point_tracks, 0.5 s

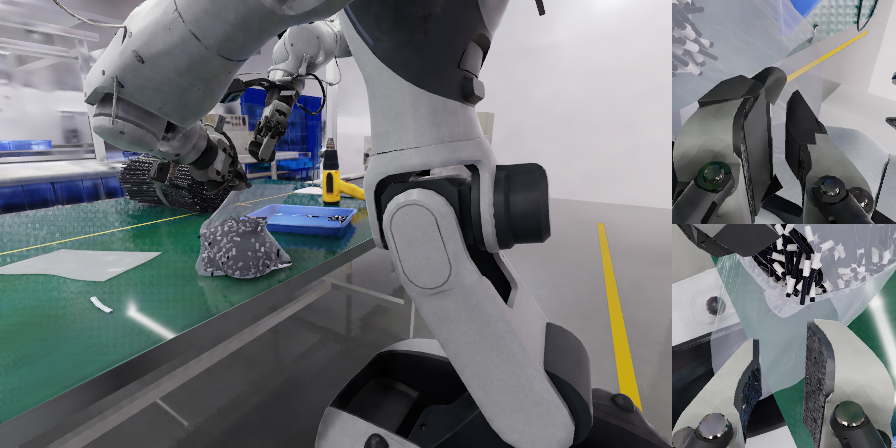R -152 -137 694, -27 95 -14, -53 -3 85, 18. L -185 -84 655, 27 27 92, 17 -96 23, 0. Camera 273, 0 -96 -26
0: (279.0, 104.5, 0.710)
1: (265.1, 156.0, 0.677)
2: (258.6, 158.5, 0.710)
10: (200.8, 151.6, 0.545)
11: (241.7, 175.8, 0.658)
12: (239.3, 185.4, 0.653)

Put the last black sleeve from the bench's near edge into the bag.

0: (294.5, 106.9, 0.752)
1: (287.0, 156.5, 0.721)
2: (278.1, 158.8, 0.751)
